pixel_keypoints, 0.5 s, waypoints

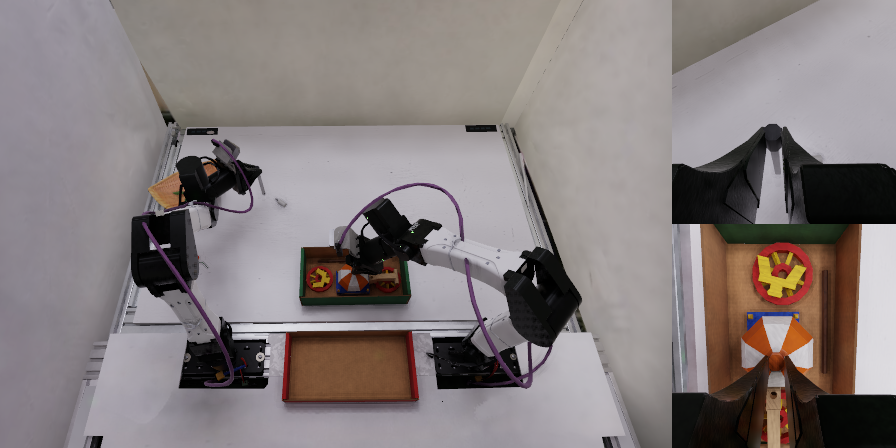R 45 112 936, -69 37 63, -1 -86 50, 14. L -222 -153 1031, 66 -58 47, 75 56 -35, 15. Camera 937, -1 -51 -86

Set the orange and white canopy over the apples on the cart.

R554545500518573503517562496 L386453500423421503418416498
